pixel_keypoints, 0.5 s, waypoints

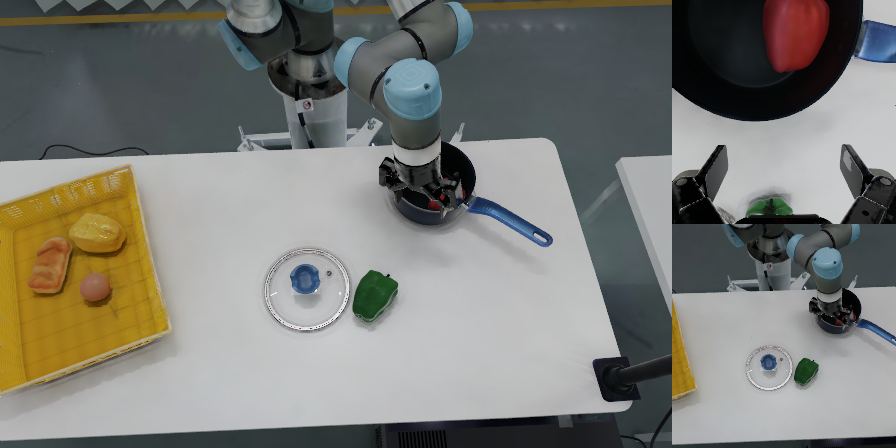R 162 -34 881, 19 52 83, 85 33 -40, 88. Camera 895, -1 -44 -90

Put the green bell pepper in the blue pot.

R555527447523546454577590470
